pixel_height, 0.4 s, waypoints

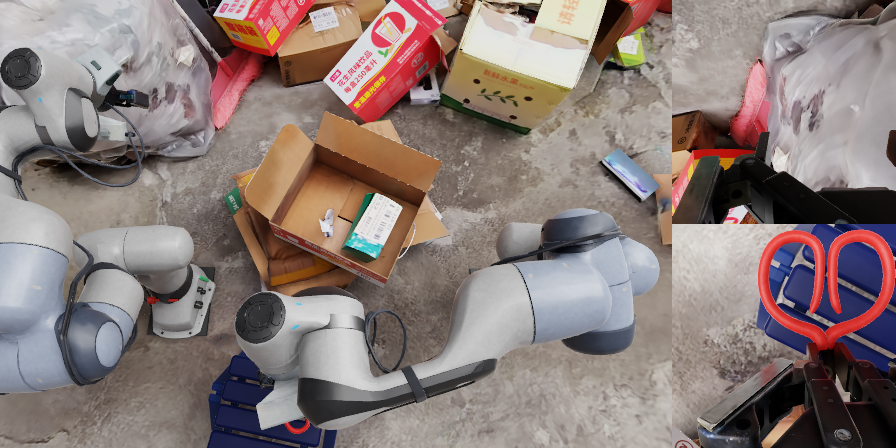R -69 877 34, 8 98 -18, -96 3 -28, 18. L -507 821 657, 0 87 49, -100 -1 2, 87. Camera 1228, 0 92 38, 100 0 0

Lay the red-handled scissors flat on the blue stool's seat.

R269410287505494505482 L127104407500500500501
